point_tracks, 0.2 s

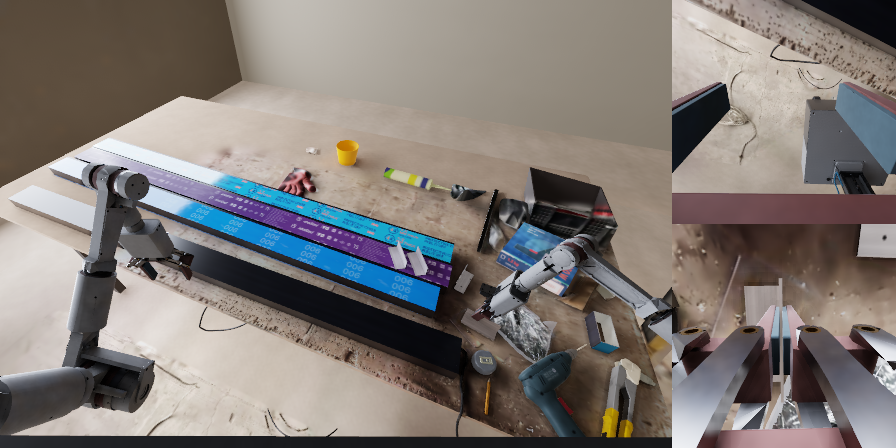R 403 258 824, -16 60 78, 60 -57 56, 2. L -409 133 728, -2 68 74, 100 0 2, 78. Base. Camera 803, 0 -71 -71
0: (503.8, 297.8, 0.731)
1: (476.8, 317.9, 0.818)
2: (479.3, 312.2, 0.831)
10: (151.0, 247.6, 0.640)
11: (192.4, 277.1, 0.729)
12: (152.8, 277.2, 0.727)
base: (0.000, 0.000, 0.000)

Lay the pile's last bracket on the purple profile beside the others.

0: (505.7, 295.0, 0.722)
1: (478.3, 315.4, 0.810)
2: (480.6, 310.1, 0.821)
10: (151.0, 247.6, 0.640)
11: (192.5, 277.1, 0.729)
12: (152.8, 277.2, 0.727)
